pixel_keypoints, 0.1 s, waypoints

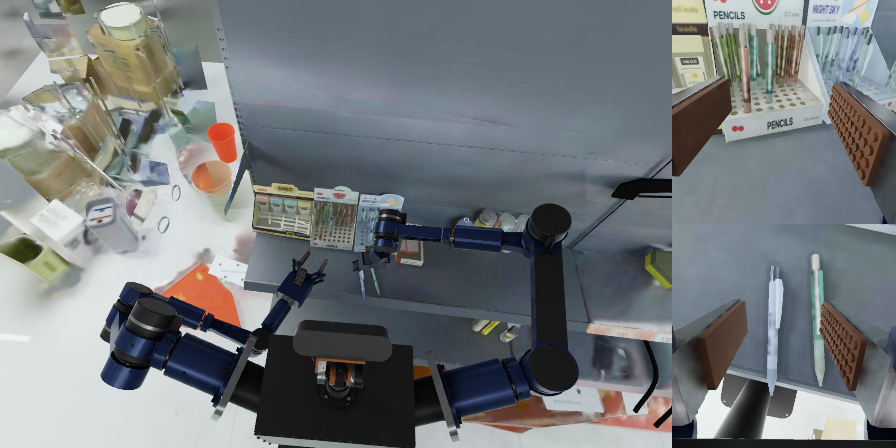R 104 148 1323, -8 28 96, 99 -9 10, 45. L -64 113 1294, 45 -65 61, 89 40 -24, 58. Camera 1272, 2 -54 -84

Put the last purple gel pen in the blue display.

R530557517518571515534569513 L440593479470560483447544484
